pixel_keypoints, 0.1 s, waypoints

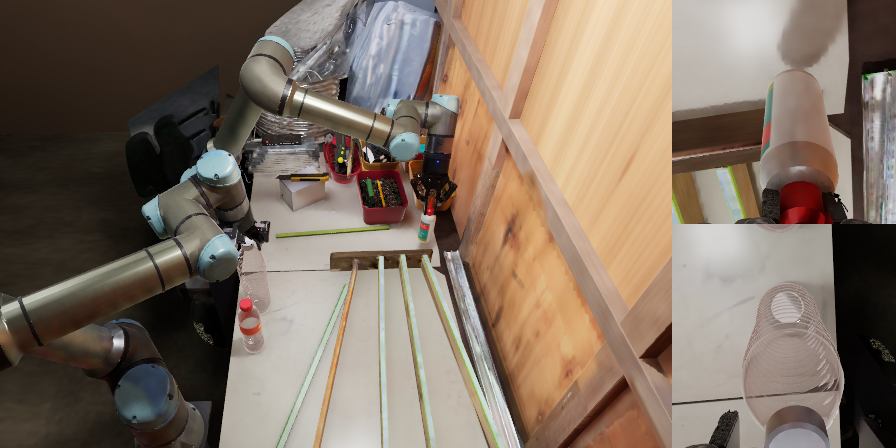R -220 48 1149, 1 50 87, -100 -5 4, 62. L 274 -40 1367, -7 96 29, 99 10 -9, 23. Camera 1115, 1 -71 -71

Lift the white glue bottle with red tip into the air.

R404474469428515472397513471 L595384446593449448585448447
